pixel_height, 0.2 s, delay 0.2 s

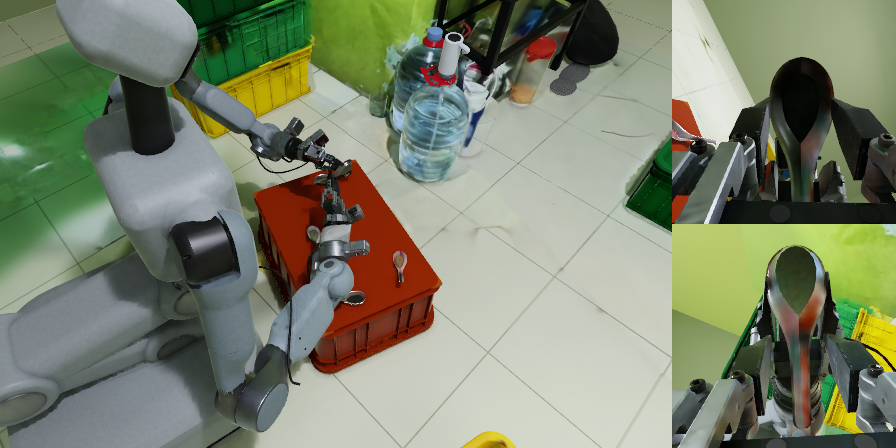R -11 877 845, -2 -24 97, 35 91 23, 36. L 17 861 870, 79 -16 -59, -35 -91 -23, 38. Camera 1318, 0 79 61, 100 0 0

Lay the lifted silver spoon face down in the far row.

R333177440500500501470 L343167456500500500492
